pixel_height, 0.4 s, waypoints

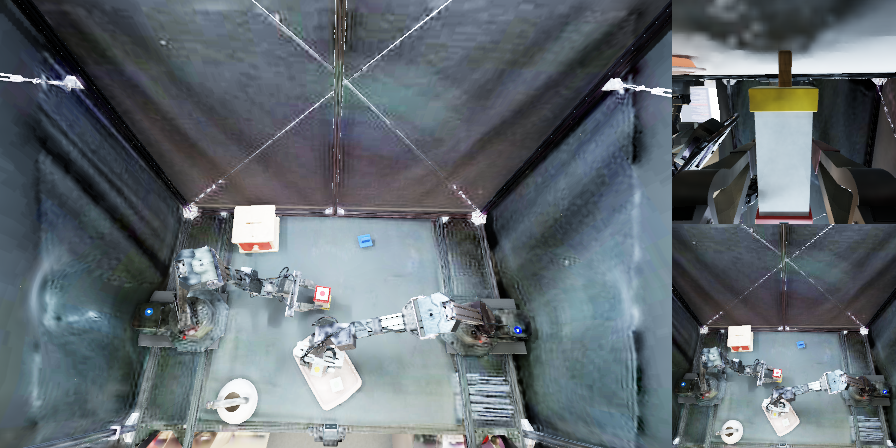R -40 1121 30, -7 94 -35, -97 1 24, 53. L -33 1059 243, 98 10 -15, 15 -1 99, 43. Camera 1144, 2 90 44, 100 -2 0

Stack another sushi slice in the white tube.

R318368024500500500447 L321298085500500500457
